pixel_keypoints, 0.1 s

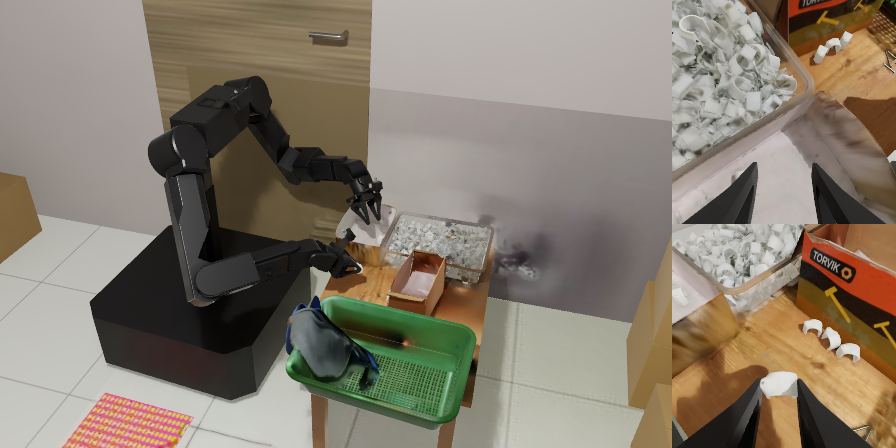R 59 127 1875, 76 28 59, 39 53 -75, 27. L 118 -16 2025, 37 93 -4, -81 30 -51, 41. Camera 1249, 0 -83 -56

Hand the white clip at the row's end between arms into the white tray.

R492552491517558495524569499 L526444494530500493544495488
